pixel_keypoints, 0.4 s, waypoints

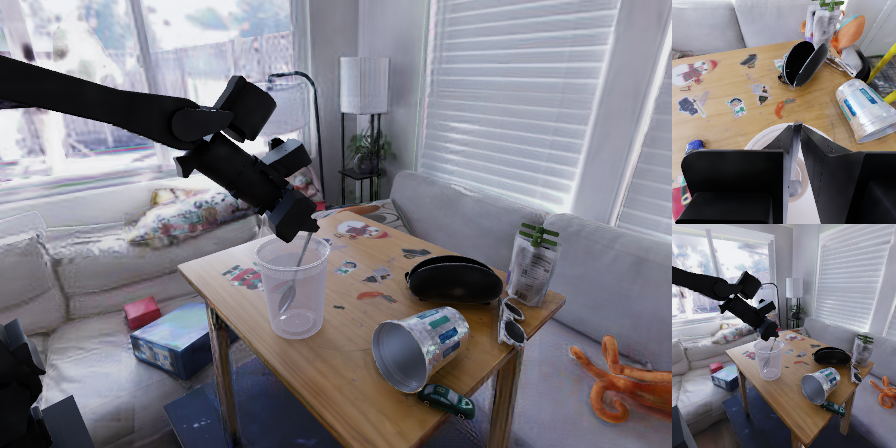R -39 2 580, 67 51 55, 42 34 -84, 5. Camera 402, -1 -92 -39

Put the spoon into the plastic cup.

R409457508470513504475520511
